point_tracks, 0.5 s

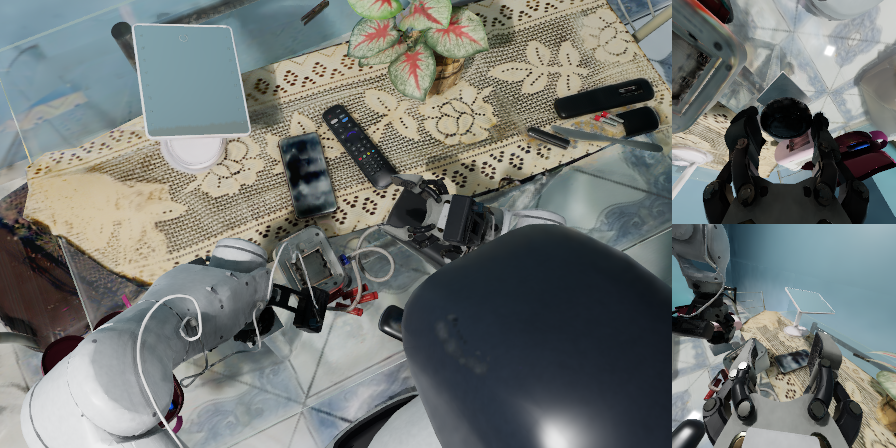R 81 -34 1072, -96 -27 -7, 26 -96 11, 73. L -136 156 1163, 1 33 94, -20 92 -32, 65. Camera 1200, 0 -33 -94
0: (461.7, 222.9, 1.081)
1: (380.5, 230.8, 1.067)
2: (395.7, 173.4, 1.077)
10: (244.9, 301.1, 1.050)
11: (248.5, 342.2, 1.149)
12: (260.7, 293.1, 1.176)

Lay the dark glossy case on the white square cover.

0: (461.8, 222.8, 1.081)
1: (380.5, 230.9, 1.067)
2: (396.0, 172.8, 1.077)
10: (246.9, 304.2, 1.071)
11: (253.0, 332.1, 1.177)
12: (259.3, 306.9, 1.192)
